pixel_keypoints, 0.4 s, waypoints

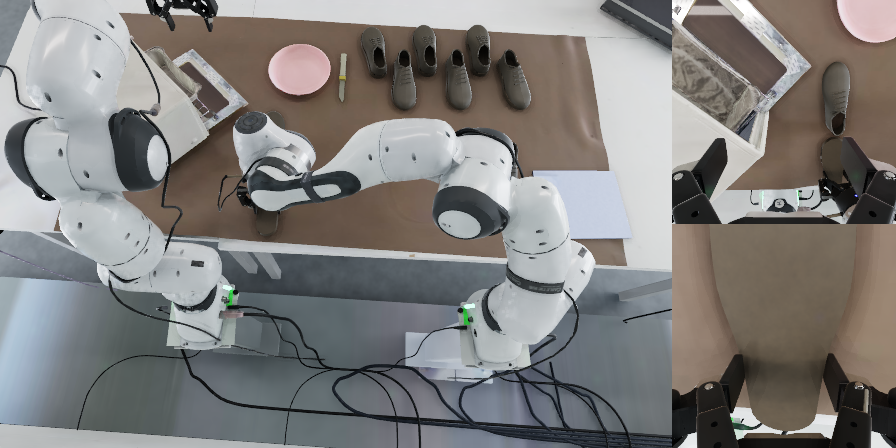R -192 -38 1134, -5 51 86, 100 2 5, 62. L -342 -463 964, 3 41 91, 100 5 -5, 88. Camera 1085, 0 -33 -94

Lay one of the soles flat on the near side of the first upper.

R428445506425480508440481506
